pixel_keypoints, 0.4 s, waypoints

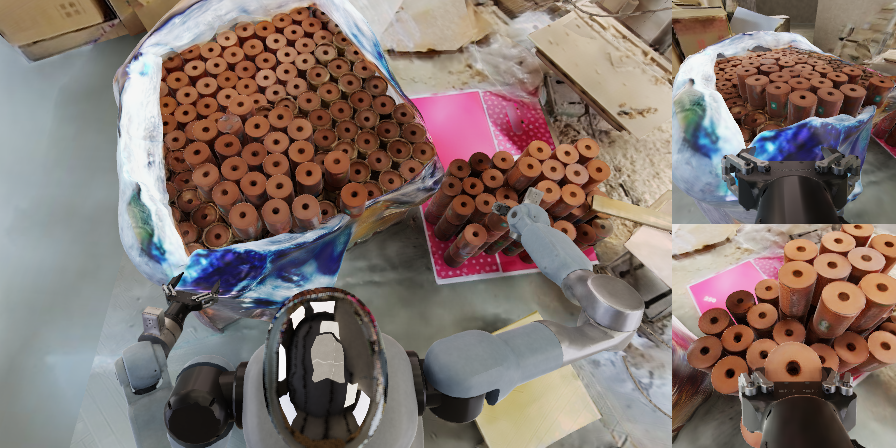R 580 -41 1372, 22 -11 97, 90 41 -16, 79. L -364 140 1106, 17 -54 82, 98 17 -9, 104. Camera 1653, 0 -36 -93

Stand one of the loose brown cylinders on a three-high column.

R677488507661477504678488508
